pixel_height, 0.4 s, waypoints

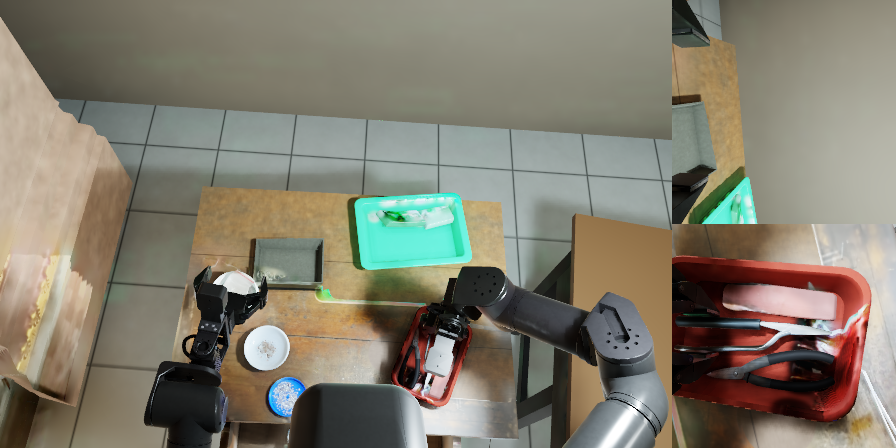R 245 1312 360, -1 100 0, -94 -1 33, 33. L -183 1145 447, 19 29 94, 98 0 -20, 107. Camera 1342, 1 90 43, 100 -1 0

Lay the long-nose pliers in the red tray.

R435334016500500500467
